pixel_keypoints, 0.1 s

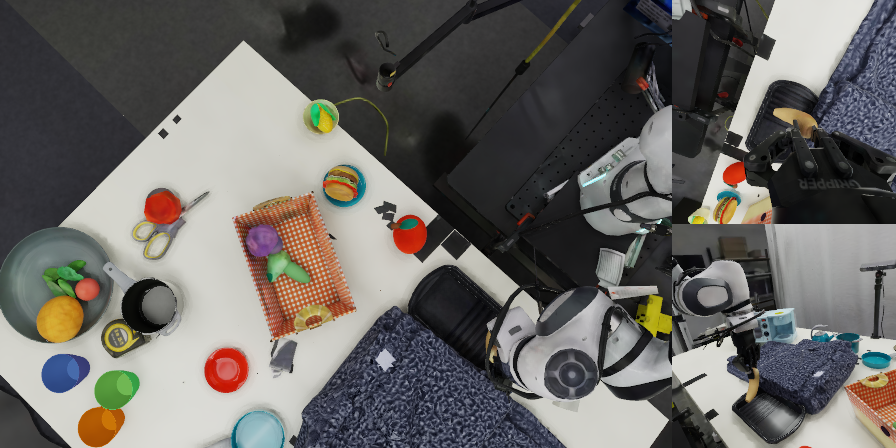R 319 251 1066, 1 14 99, -28 95 -14, 22. Camera 1215, 0 -14 -99

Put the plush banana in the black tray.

R682698502663681501661695504
